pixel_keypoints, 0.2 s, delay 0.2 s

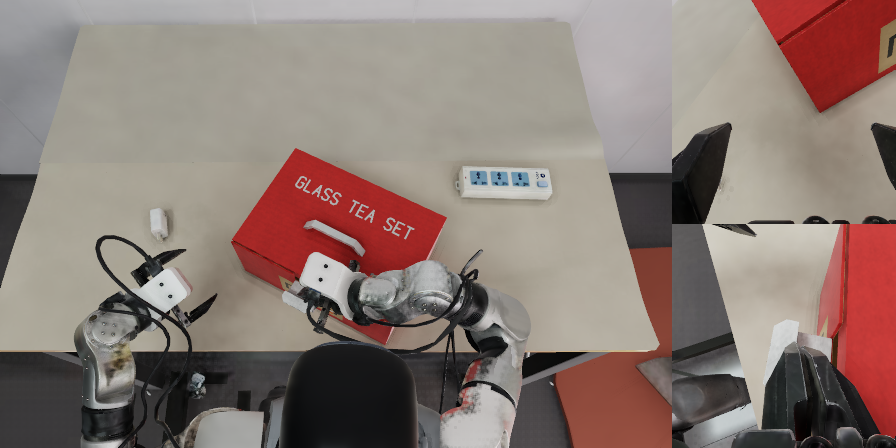R -47 108 749, -74 5 68, 32 -86 41, 0. L -220 83 778, 50 -38 78, 57 82 4, 82. Camera 876, -1 -43 -90

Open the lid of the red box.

R550571504479576495495530509
